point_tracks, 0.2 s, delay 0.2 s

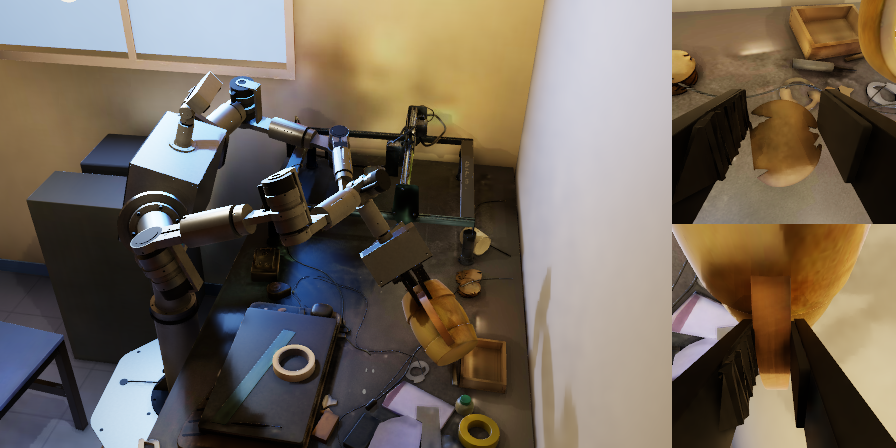R 202 170 1606, 53 83 20, 85 -53 -8, 19. L 225 160 1826, 58 82 5, -48 38 -79, 49. Camera 1265, 0 -83 -56
0: (395.9, 254.6, 1.583)
1: (415.0, 300.6, 1.608)
2: (429.2, 292.1, 1.605)
10: (394.4, 247.4, 1.820)
11: (415.0, 290.0, 1.798)
12: (424.9, 278.2, 1.853)

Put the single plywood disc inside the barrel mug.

0: (395.9, 254.6, 1.582)
1: (418.4, 298.5, 1.607)
2: (425.7, 294.1, 1.605)
10: (384.0, 231.9, 1.771)
11: (396.0, 275.7, 1.717)
12: (415.6, 268.6, 1.754)
